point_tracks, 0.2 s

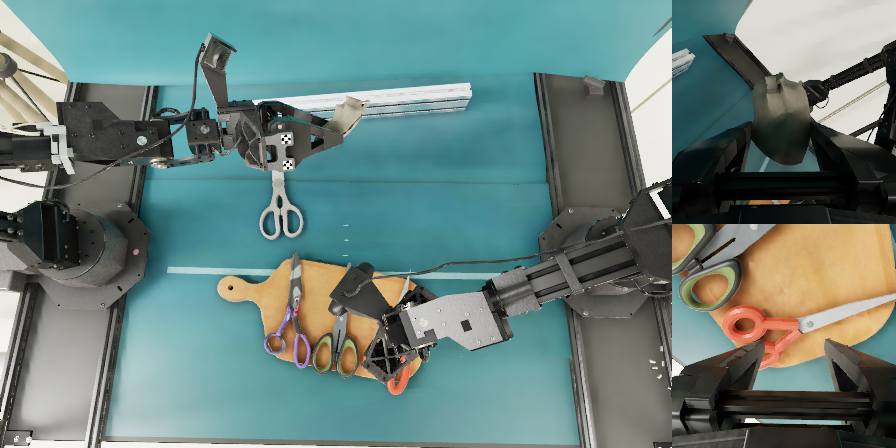R 103 187 720, 0 30 95, 61 -76 24, 55. L -10 -124 557, 96 -13 24, 27 46 -84, 53. Camera 806, -1 -29 -96
0: (408.6, 330.1, 0.606)
1: (383.9, 353.2, 0.711)
2: (409.5, 316.6, 0.729)
10: (235.0, 137.4, 0.528)
11: (336.0, 137.9, 0.526)
12: (321.5, 122.4, 0.588)

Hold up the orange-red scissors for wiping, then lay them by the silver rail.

0: (406.8, 332.2, 0.609)
1: (377.3, 346.5, 0.719)
2: (415.0, 324.6, 0.729)
10: (241.3, 128.7, 0.538)
11: (336.2, 119.8, 0.545)
12: (330.8, 117.2, 0.575)
